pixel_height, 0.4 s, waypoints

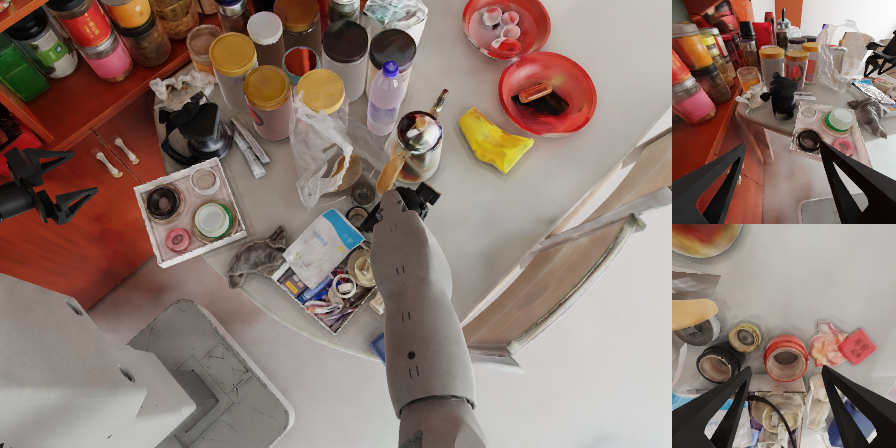R 120 987 281, 7 99 8, 76 0 -65, 82. L -472 886 379, 74 37 56, 60 0 -80, 89. Camera 1040, 0 95 30, 100 0 0

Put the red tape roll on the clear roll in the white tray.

R394243034499500501501 L079174153500500501500
